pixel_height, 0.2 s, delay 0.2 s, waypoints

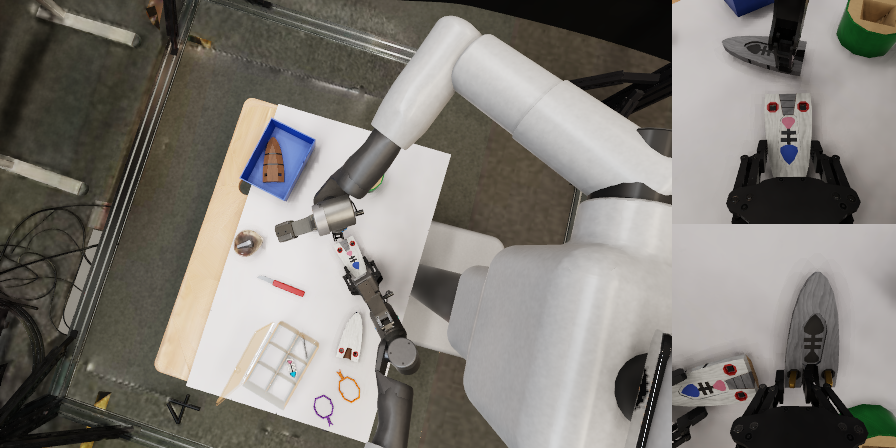R -12 875 52, -2 100 0, -29 0 96, 20. L 47 878 -58, -36 63 69, 89 -1 46, 49. Camera 927, -1 100 6, 100 1 0

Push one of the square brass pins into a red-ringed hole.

R334224050500500500480 L357266048500500500460
